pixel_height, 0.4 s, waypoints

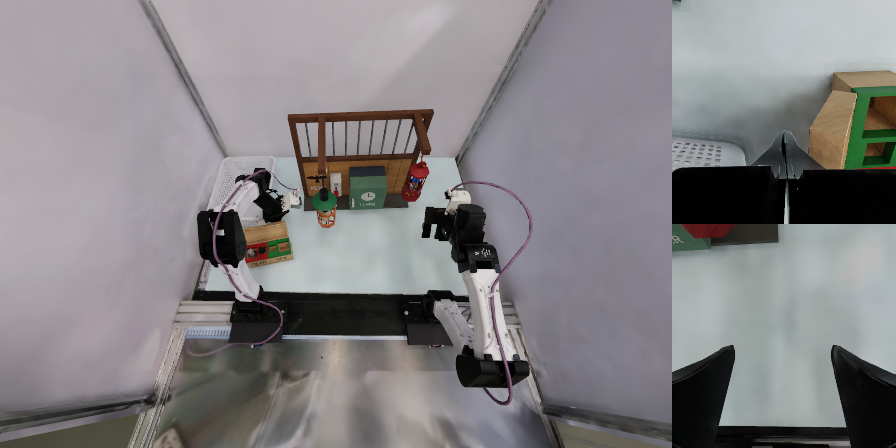R 317 722 413, 1 57 82, 100 0 -1, 81. L -248 866 518, 38 92 3, 20 -5 -98, 0. Camera 961, -2 86 50, 100 2 0

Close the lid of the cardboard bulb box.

R438225239500500500501 L280222095508499498500
